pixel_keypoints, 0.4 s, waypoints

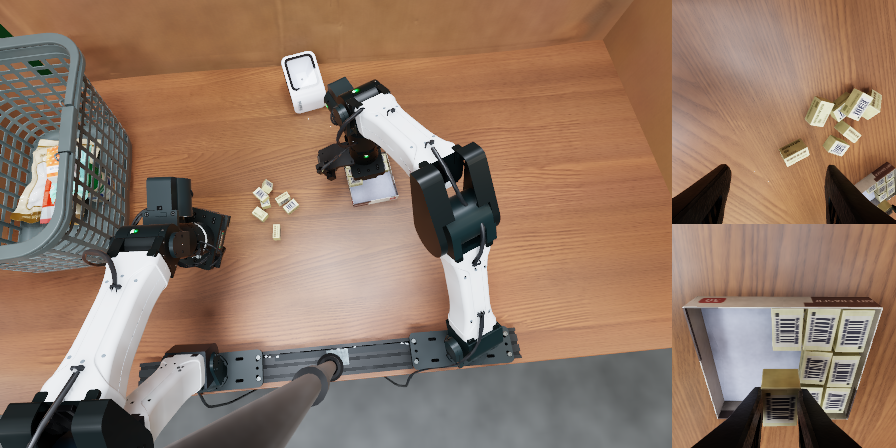R 68 -119 842, 12 29 95, -18 -93 31, 19. L -225 23 747, 18 -3 98, 23 -97 -8, 51. Camera 824, -1 -32 -95

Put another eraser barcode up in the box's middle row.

R528385509534434508530416506 L386492555420476552417531534
